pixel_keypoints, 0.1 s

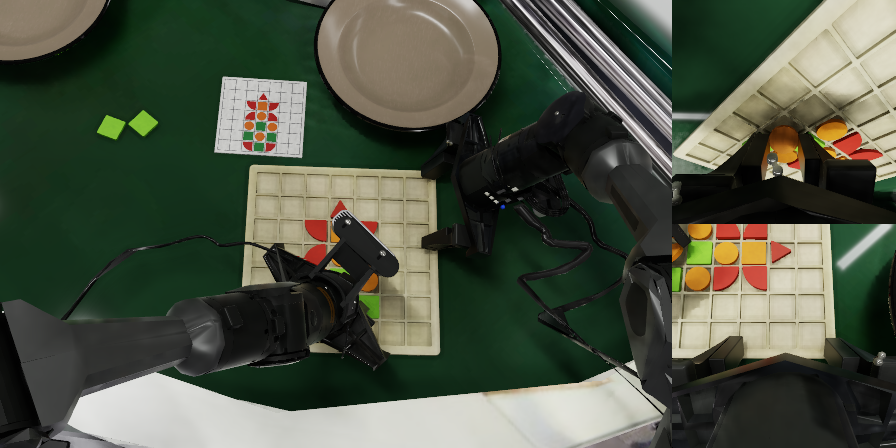R 113 -22 922, -55 29 78, 2 -93 36, 76. L 9 83 874, 30 1 95, -69 -68 22, 23. Camera 865, 5 -36 -93

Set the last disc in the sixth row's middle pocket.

R666431517597542514594436515 L463642505486613504506644507
